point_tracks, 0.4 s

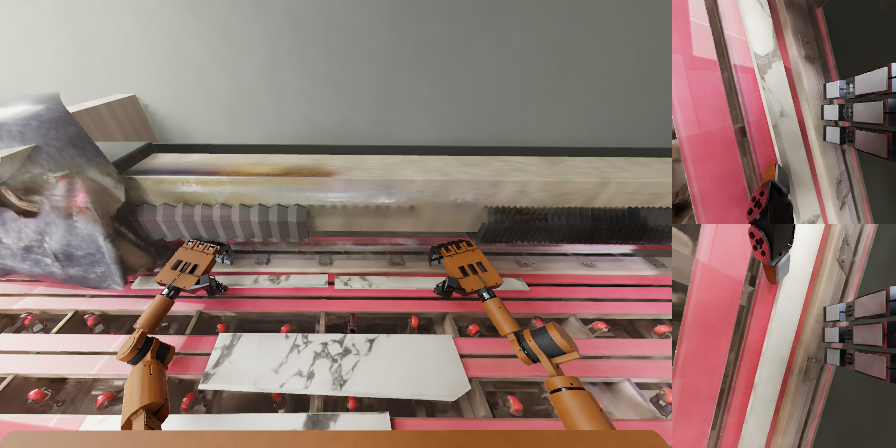R 382 209 834, -1 73 68, -64 52 -56, 82, tips -130 -43 140, -184 -134 129, -162 -165 126, -137 -191 114. L -423 204 837, 0 74 68, -56 -56 61, 82, tips -132 51 136, -176 144 125, -149 172 125, -123 196 113. Base. Camera 716, 1 -77 -63
0: (452.3, 260.8, 0.752)
1: (445.9, 272.3, 0.863)
2: (435.1, 290.6, 0.806)
3: (-0.130, -0.043, 0.140)
4: (-0.184, -0.134, 0.129)
5: (-0.162, -0.165, 0.126)
6: (-0.137, -0.191, 0.114)
10: (207.9, 258.9, 0.755)
11: (216.9, 270.2, 0.868)
12: (224.1, 290.0, 0.805)
13: (-0.132, 0.051, 0.136)
14: (-0.176, 0.144, 0.125)
15: (-0.149, 0.172, 0.125)
16: (-0.123, 0.196, 0.113)
base: (0.000, 0.000, 0.000)

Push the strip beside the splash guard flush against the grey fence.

0: (452.4, 261.2, 0.753)
1: (445.9, 272.7, 0.863)
2: (435.2, 290.9, 0.807)
3: (-0.130, -0.044, 0.139)
5: (-0.162, -0.165, 0.127)
6: (-0.137, -0.190, 0.114)
10: (208.0, 259.5, 0.756)
11: (216.9, 270.9, 0.868)
12: (224.0, 290.4, 0.806)
13: (-0.132, 0.051, 0.135)
14: (-0.176, 0.145, 0.124)
15: (-0.150, 0.172, 0.124)
16: (-0.123, 0.197, 0.113)
